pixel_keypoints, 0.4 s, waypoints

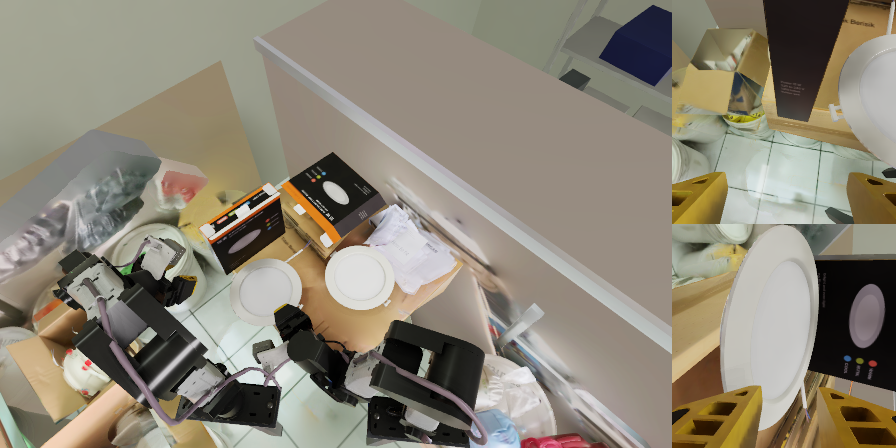R -121 207 837, -58 -41 70, -19 -77 -61, 27. L -346 107 831, 41 -14 90, 81 50 -30, 61. Camera 890, 3 -53 -84

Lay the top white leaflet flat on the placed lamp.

R502652454480626477473598483 L298595500360587499333556501
